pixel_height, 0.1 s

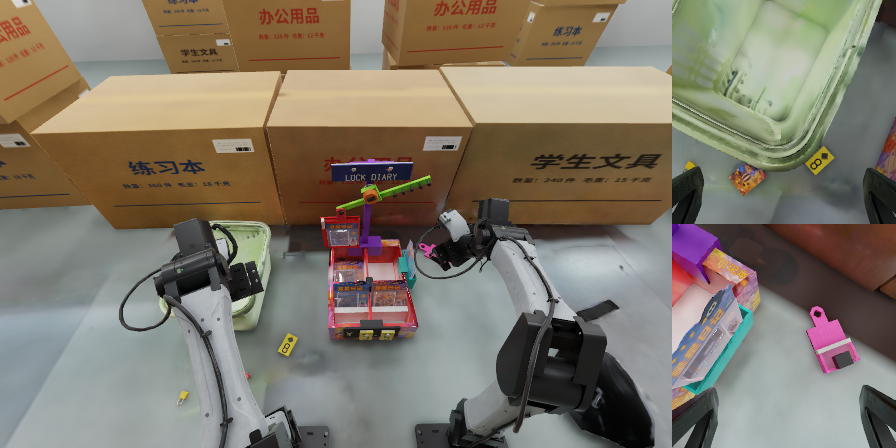R 295 636 494, -24 79 57, 85 -11 51, 90. L -246 549 316, -17 89 41, 92 0 39, 98. Camera 822, -2 73 68, 100 2 0

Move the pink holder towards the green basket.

R445252152498489510501 L230291273500500500501
